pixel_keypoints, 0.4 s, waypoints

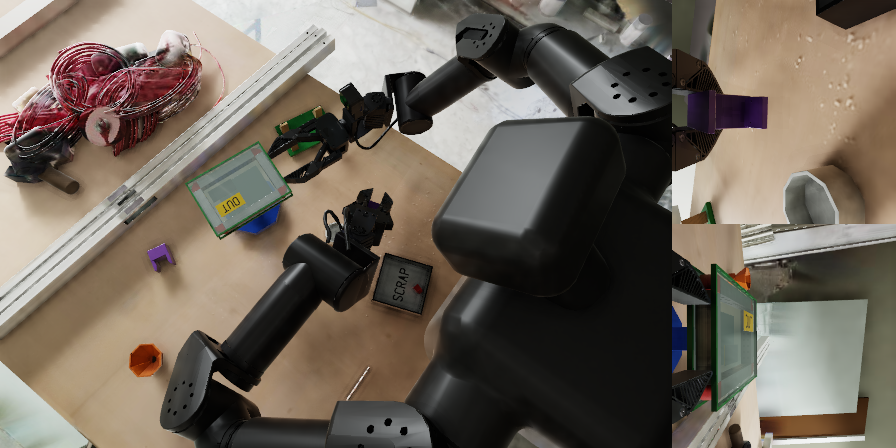R -122 -121 908, -84 53 -14, -55 -80 23, 60. L 92 -60 957, 25 -45 86, -94 -32 11, 26. Camera 964, 0 -27 -96

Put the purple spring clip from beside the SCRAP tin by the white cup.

R489374499453440498432393499 L530491522532454518540456522
